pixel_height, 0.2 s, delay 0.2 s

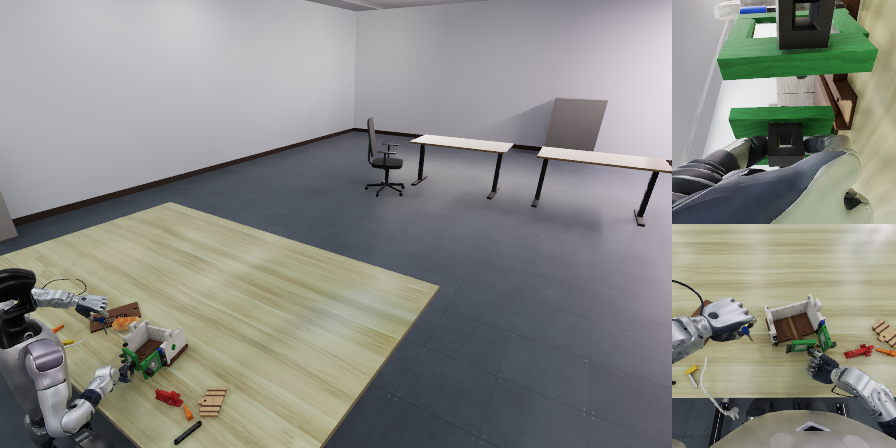R -774 1040 1029, 0 0 100, -5 100 0, 24, tips -5 78 133, -2 115 132, -12 81 87, -26 81 86, -39 85 77. L -920 920 1147, 12 99 4, 96 -13 25, 15, tips 4 82 131, 2 112 132, 12 82 88, 27 82 88, 40 85 79. Camera 1109, 0 41 91, 100 0 0

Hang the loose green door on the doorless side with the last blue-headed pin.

R131362065501501498476t500500500i500500500m500500500r500500500 L101320189500500500485t500500500i500500500r500500500l500500500
